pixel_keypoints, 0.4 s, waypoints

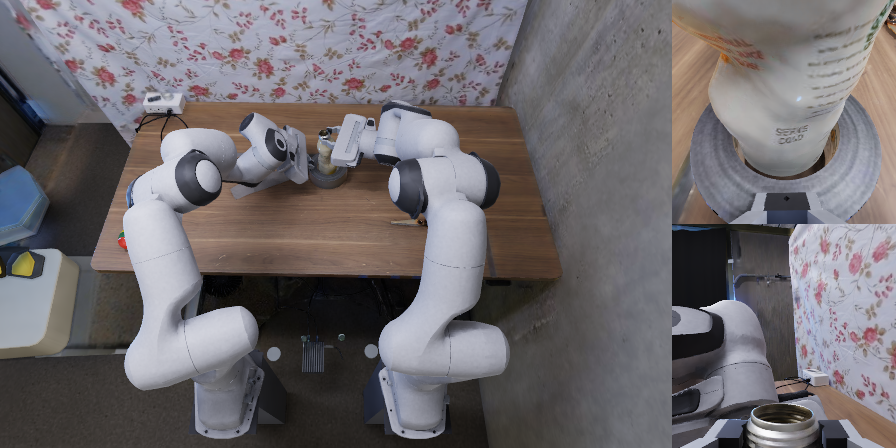R -27 -280 1277, -97 -22 14, 26 -81 53, 35. L -87 -206 1383, 63 34 70, 9 86 -50, 0. Camera 1163, 1 -50 -87

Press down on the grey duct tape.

R528384510490380511494366506 L450388502475415502475409502
